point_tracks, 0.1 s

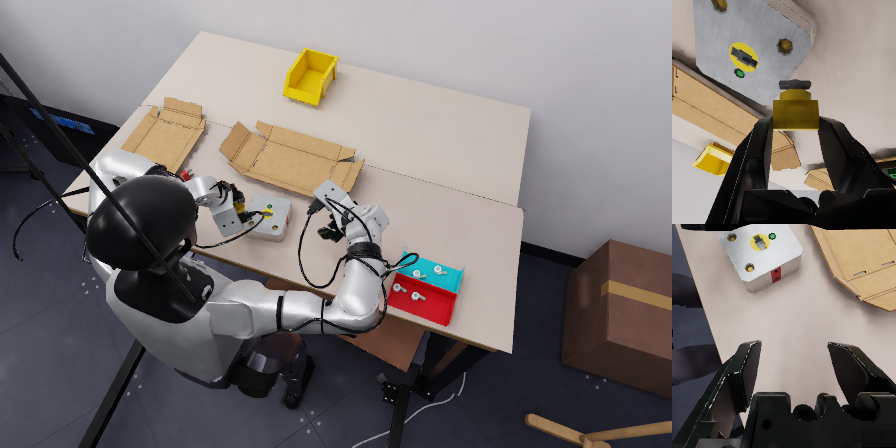R -12 1 941, -43 9 90, 67 -64 38, 56. L -238 -50 1000, 13 11 98, -93 36 9, 34. Camera 937, 0 -50 -86
0: (356.2, 219.2, 0.833)
1: (319.0, 235.7, 0.926)
2: (342.2, 213.8, 0.955)
10: (213.5, 193.4, 0.881)
11: (224.3, 206.8, 1.002)
12: (245.2, 198.5, 0.997)

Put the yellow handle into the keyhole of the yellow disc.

0: (356.3, 219.2, 0.833)
1: (318.9, 235.8, 0.926)
2: (342.3, 213.7, 0.955)
10: (227.5, 206.5, 0.883)
11: (237.4, 203.6, 1.004)
12: (253.6, 202.6, 1.000)
